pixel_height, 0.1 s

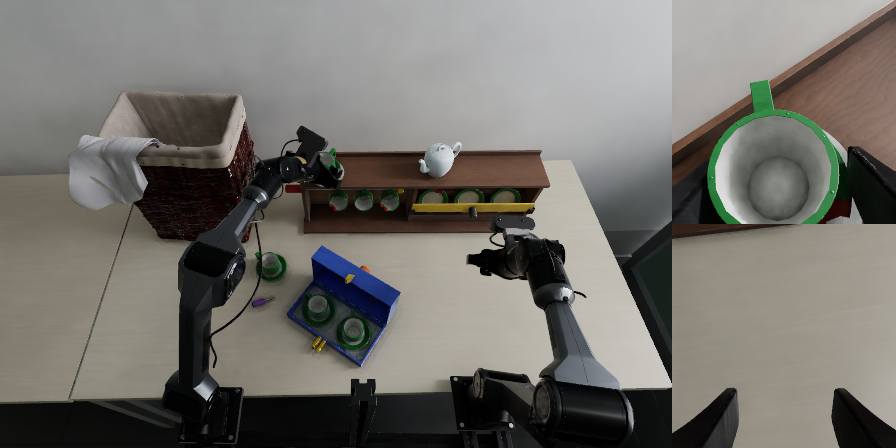R 337 806 416, 6 93 37, 99 -1 -15, 51. L -44 785 698, 48 62 61, 78 1 -62, 65. Camera 998, -2 83 55, 100 3 0

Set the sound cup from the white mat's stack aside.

R498267192500500500501 L327169208499500500484
